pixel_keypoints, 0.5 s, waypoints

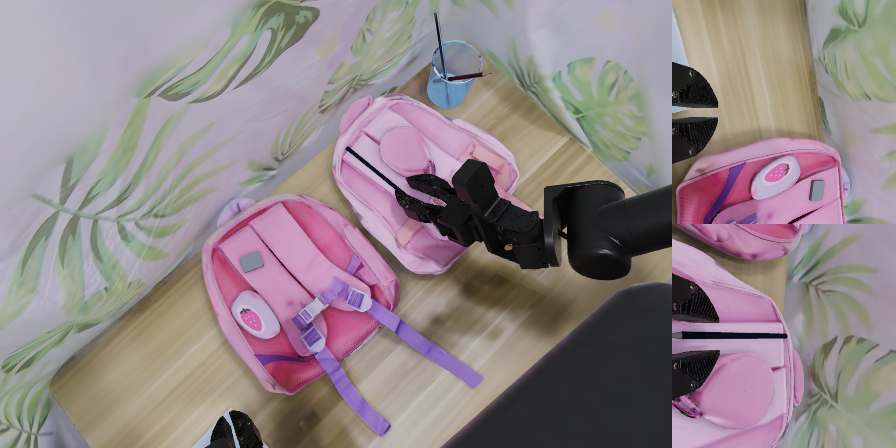R 125 -58 981, -62 -34 71, 65 -72 22, 25. L -151 290 813, -34 -33 88, 86 -49 15, 9. Camera 987, 0 -29 -96

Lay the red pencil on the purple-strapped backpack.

R650367412590385442611351445 L413876500404792500389806501
